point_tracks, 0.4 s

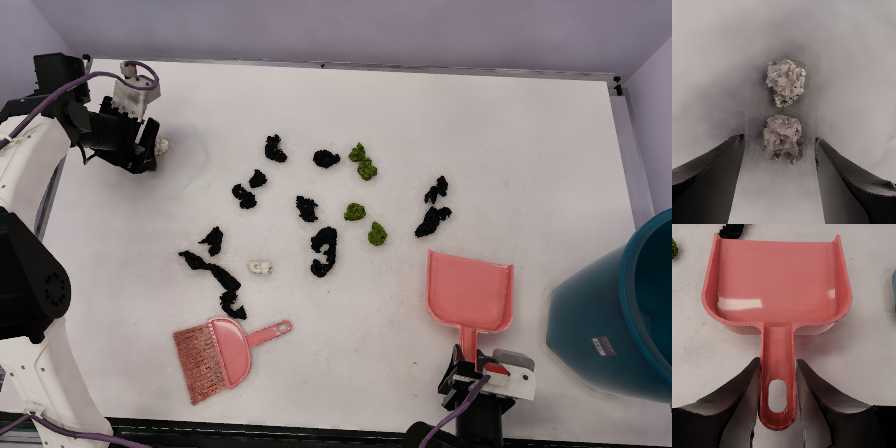R 199 195 649, 19 -73 65, 98 19 -6, 25. L -376 -130 824, 21 -9 97, 88 45 -15, 55. Camera 763, 1 -34 -94
0: (468.8, 437.1, 0.571)
1: (452.6, 349.8, 0.651)
2: (482.7, 356.1, 0.648)
10: (91.9, 151.3, 0.707)
11: (155.8, 164.5, 0.818)
12: (123.9, 147.7, 0.829)

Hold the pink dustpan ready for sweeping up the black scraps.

0: (468.8, 437.1, 0.571)
1: (461.0, 351.6, 0.650)
2: (474.3, 354.4, 0.649)
10: (77.5, 143.1, 0.670)
11: (148.9, 159.1, 0.781)
12: (111.0, 139.5, 0.794)
